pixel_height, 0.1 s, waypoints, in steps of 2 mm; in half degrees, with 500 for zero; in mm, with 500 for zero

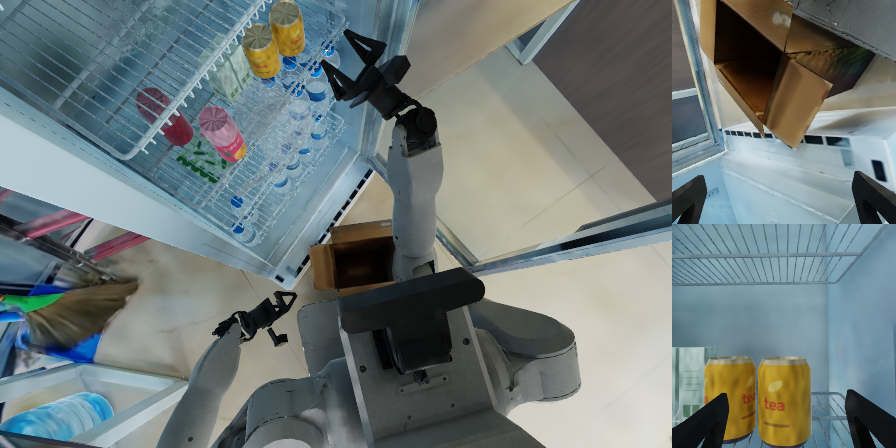R 4 624 450, -74 -46 49, 55 1 84, 71. L -153 1216 1, 62 67 39, -57 74 -37, 89. Camera 1746, 0 98 20, 100 0 0

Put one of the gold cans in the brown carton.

R325039563492496488501 L287302265500500500500
